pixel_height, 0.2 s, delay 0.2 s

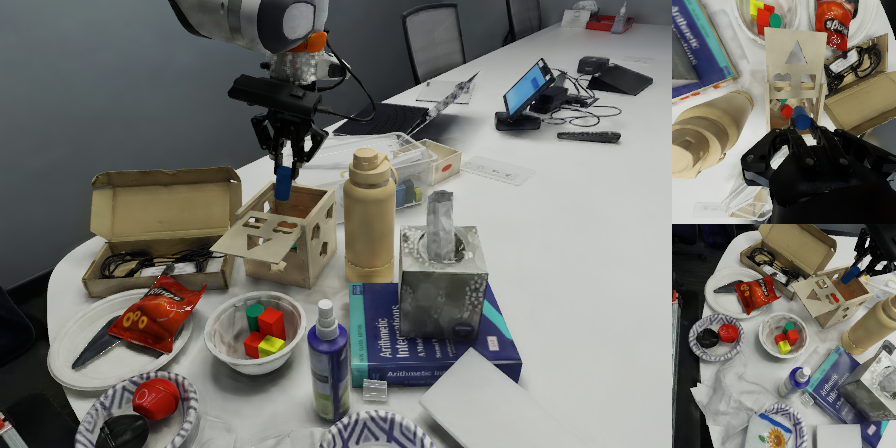R -102 349 748, -16 99 4, -92 -16 35, 30. Camera 558, -2 53 85, 100 4 0

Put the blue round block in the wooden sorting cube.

R286198148501500499471
